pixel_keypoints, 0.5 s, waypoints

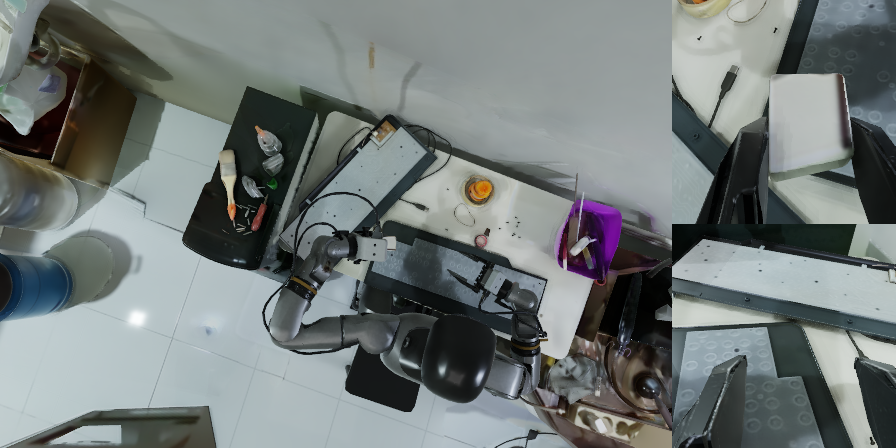R 298 96 1098, -82 -48 31, 51 -86 0, 48. L 114 47 1073, 77 -4 63, -2 100 9, 33. Camera 1243, -1 -11 -99

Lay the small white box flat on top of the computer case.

R699628505652583514676557516 L465560482503524478498514480
